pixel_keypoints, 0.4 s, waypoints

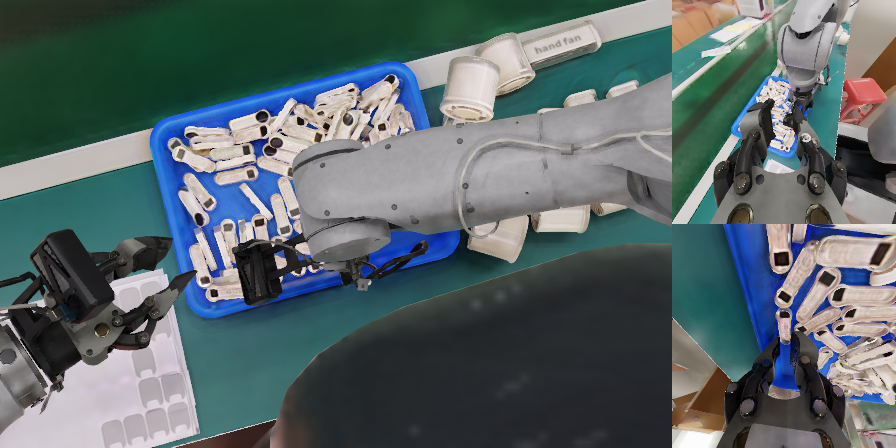R 9 37 1012, 2 24 97, -25 -94 24, 13. L -149 38 772, 77 -51 38, 60 79 -13, 23. Camera 1022, 0 -17 -99

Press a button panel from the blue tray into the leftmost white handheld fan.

R508503448511552456506528453 L225670500351585500328536500
